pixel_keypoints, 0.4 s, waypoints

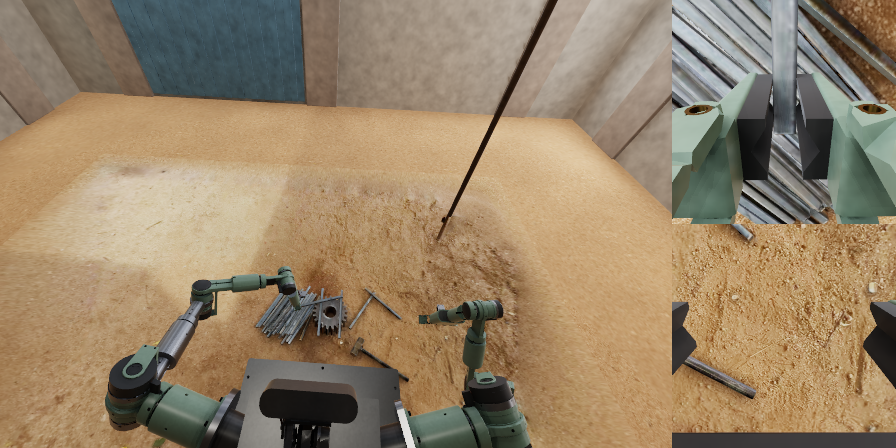R 409 414 1159, -3 43 90, 100 7 0, 75. L -191 409 1379, 6 65 76, 26 73 -64, 11. Camera 1422, 3 -67 -74

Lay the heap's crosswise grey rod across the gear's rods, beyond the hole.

R607641500585645500607647500 L469595528473615527473610521
